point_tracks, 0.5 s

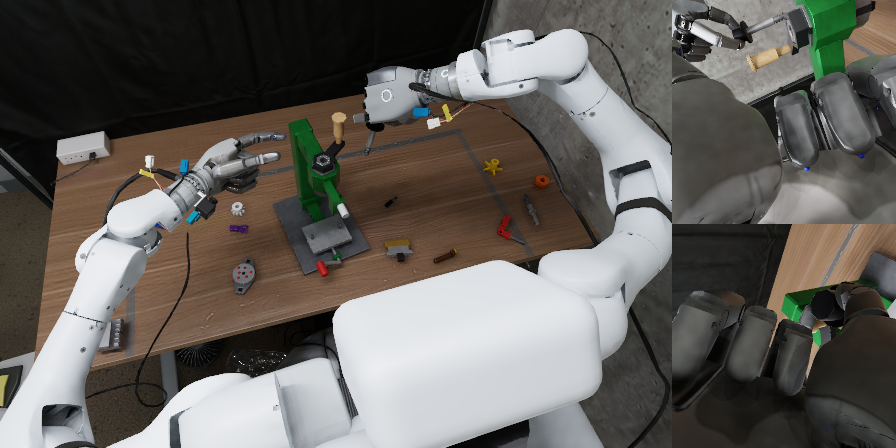R 84 -212 837, -2 -17 98, 98 21 5, 23, tips -60 -147 231, -58 -180 232, -30 -144 134, -9 -147 131, 10 -154 122. L -107 -131 796, 100 4 3, -1 -45 89, 95, tips -74 115 223, -78 229 222, -30 153 127, -9 155 124, 10 161 115. Camera 993, 0 -54 -84
0: (386.2, 112.3, 0.719)
1: (367.7, 115.3, 0.836)
2: (388.6, 120.1, 0.839)
3: (-0.060, -0.147, 0.231)
4: (-0.058, -0.180, 0.232)
5: (-0.030, -0.144, 0.134)
6: (-0.009, -0.147, 0.131)
7: (0.010, -0.154, 0.122)
10: (215.8, 152.1, 0.793)
11: (282.8, 146.1, 0.848)
12: (276.1, 164.8, 0.745)
13: (-0.074, 0.115, 0.223)
14: (-0.078, 0.229, 0.222)
15: (-0.030, 0.153, 0.127)
16: (-0.009, 0.155, 0.124)
17: (0.010, 0.161, 0.115)

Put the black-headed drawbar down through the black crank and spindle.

0: (326.4, 130.2, 0.673)
1: (316.8, 121.9, 0.784)
2: (327.7, 121.2, 0.785)
10: (215.8, 152.1, 0.793)
11: (282.8, 146.2, 0.848)
12: (276.2, 164.8, 0.745)
